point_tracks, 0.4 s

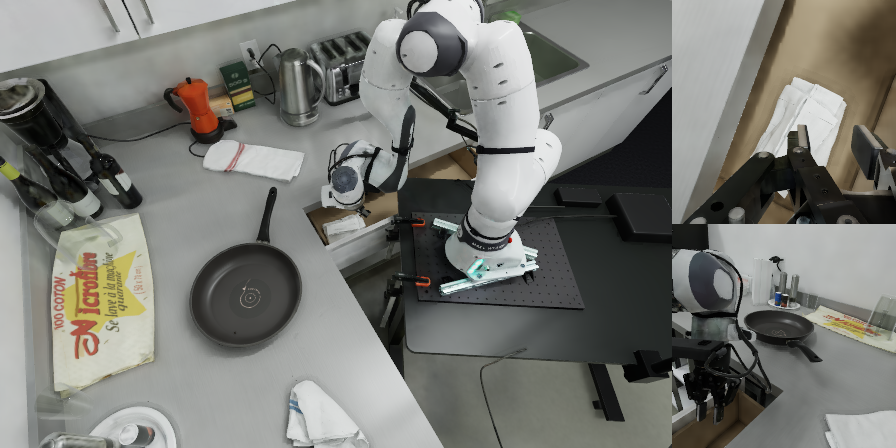R 69 -56 1240, 14 17 98, 73 65 -22, 34. Camera 1218, 0 -56 -83
0: (352.4, 199.9, 1.123)
1: (350.1, 203.0, 1.246)
2: (361.5, 212.8, 1.234)

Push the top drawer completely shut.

0: (352.9, 198.9, 1.119)
1: (350.6, 202.7, 1.241)
2: (362.0, 212.5, 1.229)
